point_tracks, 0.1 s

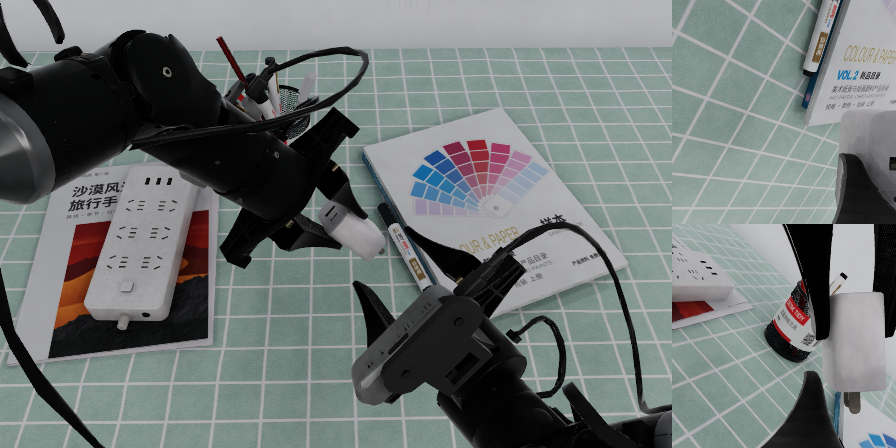R 47 36 465, -48 -58 66, 67 -73 -15, 55. L 3 -3 491, 59 35 72, 64 -76 -15, 28. Camera 553, 0 -62 -78
0: (487.7, 377.8, 0.386)
1: (362.3, 299.5, 0.470)
2: (423.9, 235.2, 0.459)
10: (241.9, 161.6, 0.404)
11: (357.4, 200.3, 0.487)
12: (322.6, 241.5, 0.494)

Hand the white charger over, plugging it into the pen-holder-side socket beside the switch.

0: (529.7, 425.6, 0.362)
1: (392.2, 335.4, 0.450)
2: (457.4, 268.5, 0.438)
10: (227.5, 162.0, 0.405)
11: (330.9, 214.2, 0.493)
12: (315.5, 230.3, 0.496)
